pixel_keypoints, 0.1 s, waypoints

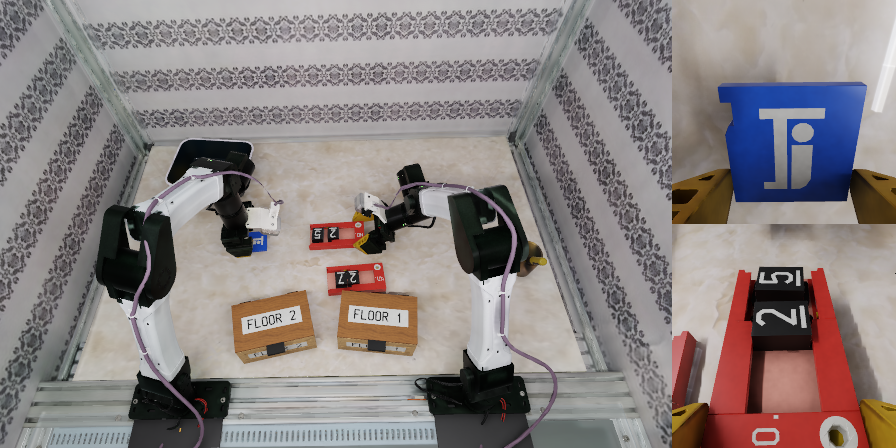R 54 21 1005, -84 33 44, 0 -80 60, 70. L -218 40 980, 8 56 82, 8 82 -57, 56. Camera 893, -3 -56 -83

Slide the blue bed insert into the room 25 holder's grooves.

R552490494506528499508489489 L396482499410542502412507498
